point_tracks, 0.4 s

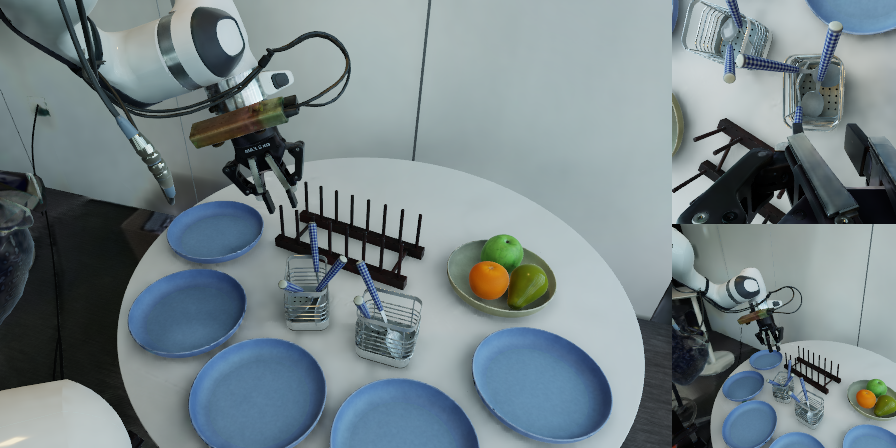R -91 -35 832, 30 86 40, -95 25 18, 36. Camera 710, 0 -80 -60
0: (255.0, 135.7, 0.784)
1: (297.4, 198.6, 0.827)
2: (265.9, 207.2, 0.837)

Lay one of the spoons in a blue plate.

0: (258.5, 138.8, 0.799)
1: (300.9, 199.9, 0.842)
2: (270.2, 208.8, 0.853)
